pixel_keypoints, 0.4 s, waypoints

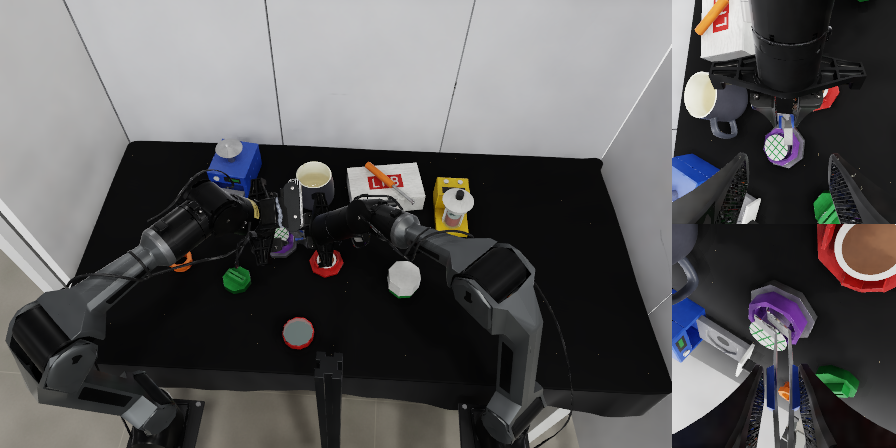R -67 23 1046, -57 17 80, 10 99 -14, 20. L -99 5 913, 33 13 94, 10 98 -17, 51. Camera 961, 0 -58 -81

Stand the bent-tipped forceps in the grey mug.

R501502500467503500468531500 L429497564459524560456494553
